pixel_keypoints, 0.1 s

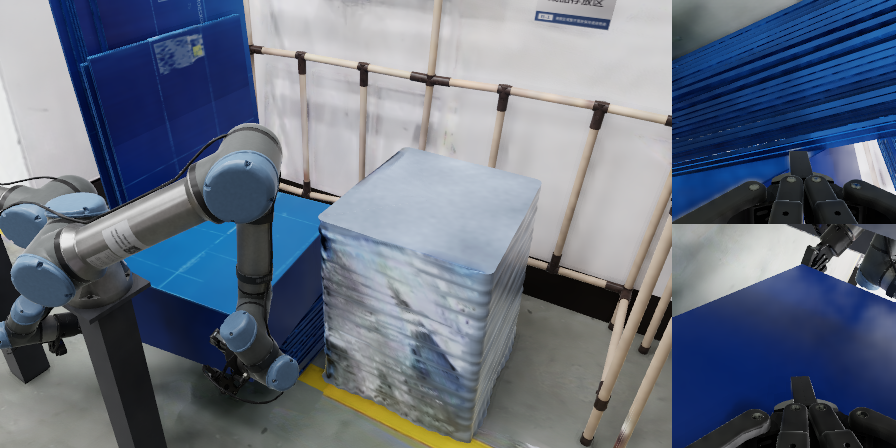R -309 299 1423, -65 -7 76, -52 -69 -50, 0. L -707 295 1754, 71 -4 70, -58 -60 55, 0. Camera 1463, 1 -84 -54

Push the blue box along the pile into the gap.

R407695502385681502379672499 L233647492272636493274643492
